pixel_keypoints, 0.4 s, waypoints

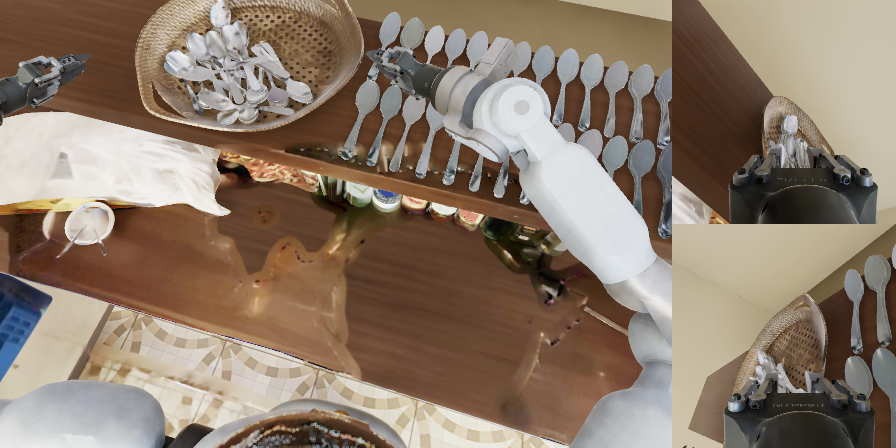R 70 -290 773, -55 -50 67, 58 36 73, 32. L -455 -289 782, 48 -61 63, 60 -30 -74, 31. Camera 1050, 0 -44 -90

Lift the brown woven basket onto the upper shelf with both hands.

done
